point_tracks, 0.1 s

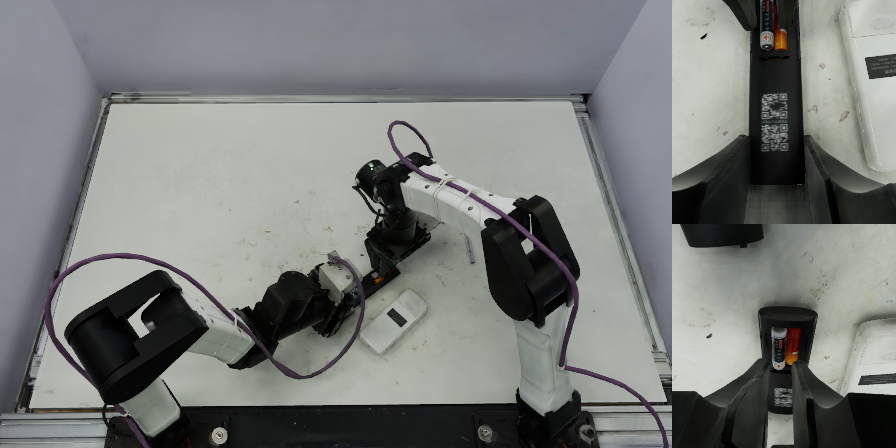R 89 80 1014, 6 53 85, 62 64 -44, 15. L 14 145 996, 71 -22 67, 61 68 -41, 40. Camera 947, 0 -51 -86
0: (383.8, 233.8, 0.912)
1: (376.6, 259.8, 1.022)
2: (388.9, 272.4, 1.006)
10: (294.8, 323.7, 0.915)
11: (353.3, 313.4, 0.983)
12: (333.6, 289.7, 1.008)

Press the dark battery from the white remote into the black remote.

0: (385.9, 230.1, 0.909)
1: (377.9, 255.9, 1.019)
2: (390.0, 268.4, 1.004)
10: (288.9, 330.8, 0.922)
11: (341.4, 319.3, 1.001)
12: (328.5, 303.7, 1.018)
